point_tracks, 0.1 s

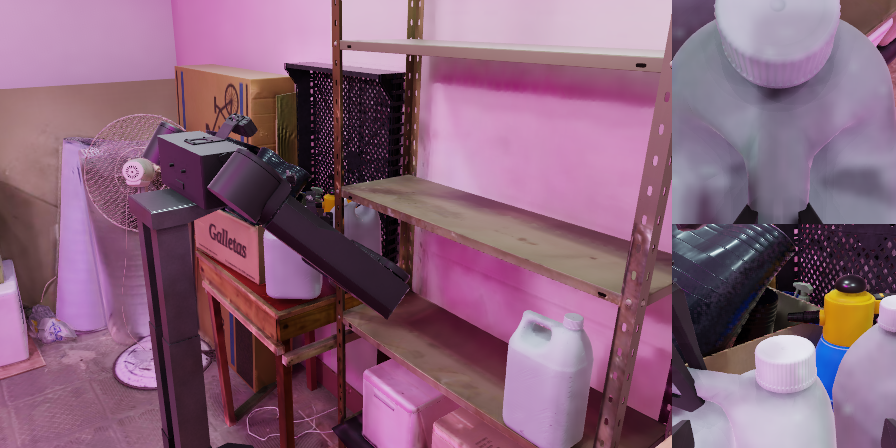R -74 -20 1647, -7 -34 94, 100 -2 6, 76. L -148 -17 1735, 62 75 23, -7 34 -94, 13. Camera 848, 0 -94 -34
0: (311.4, 231.7, 1.535)
1: (293.6, 217.4, 1.644)
2: (327.0, 216.8, 1.651)
10: (261.7, 188.2, 1.707)
11: (286.5, 220.3, 1.719)
12: (288.1, 216.7, 1.750)

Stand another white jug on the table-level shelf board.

0: (310.9, 228.2, 1.563)
1: (293.9, 214.4, 1.673)
2: (325.8, 213.8, 1.679)
10: (261.7, 188.2, 1.707)
11: (286.8, 219.6, 1.725)
12: (287.8, 217.4, 1.744)
